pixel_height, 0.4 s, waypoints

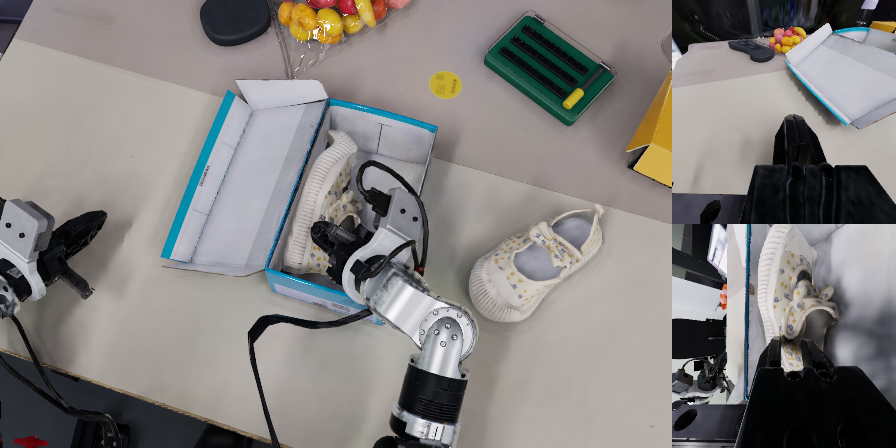R -11 821 324, -45 61 66, 70 70 -17, 22. L -279 815 341, 58 34 74, 79 -1 -61, 0. Camera 883, 0 93 38, 100 0 0

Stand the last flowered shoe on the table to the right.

R332220103503507495479 L097218068
